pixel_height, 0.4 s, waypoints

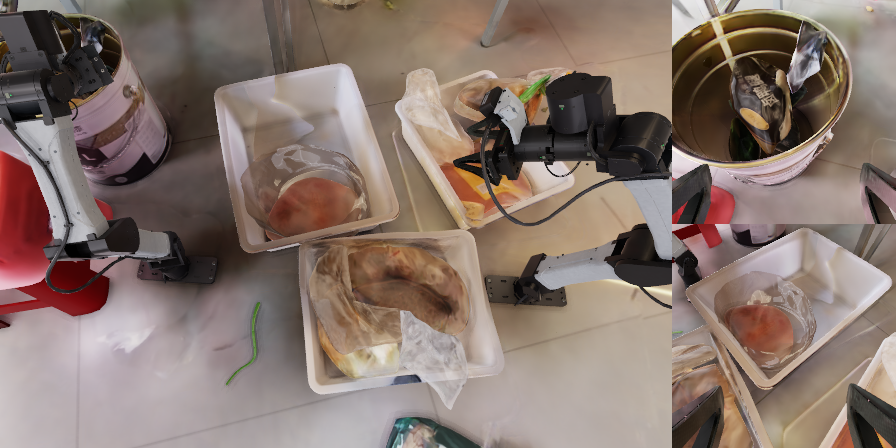R 238 593 404, -73 59 35, 43 0 90, 74. L -493 585 558, -40 60 70, 88 2 48, 88. Camera 1020, 1 92 40, 100 -1 0

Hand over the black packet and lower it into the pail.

R469147427500500500501 L069076437501497500501
